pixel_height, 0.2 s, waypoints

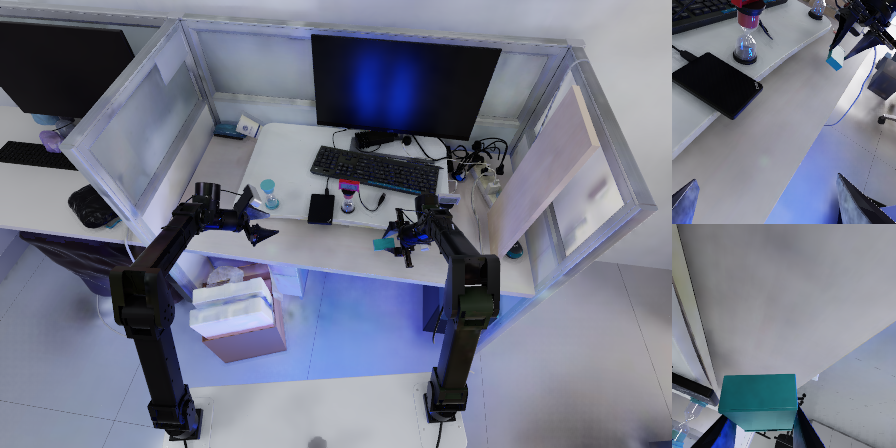R 147 898 548, -54 81 23, 13 35 -93, 33. L -189 811 562, 83 50 26, 43 -26 -86, 82. Camera 989, 0 82 57, 100 0 0

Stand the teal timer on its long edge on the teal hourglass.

R379239111519483500485 L270223178500500500501
